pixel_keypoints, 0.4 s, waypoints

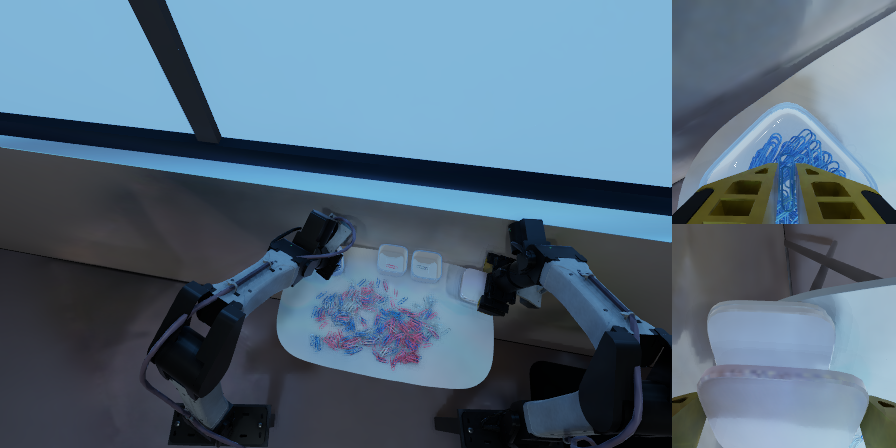R 361 153 867, -14 36 92, -31 87 -38, 79. L -15 80 915, 31 6 95, 77 57 -28, 7. Camera 898, -1 -46 -89

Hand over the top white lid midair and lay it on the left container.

R652570482622563481627621480 L476549508500556504488541509
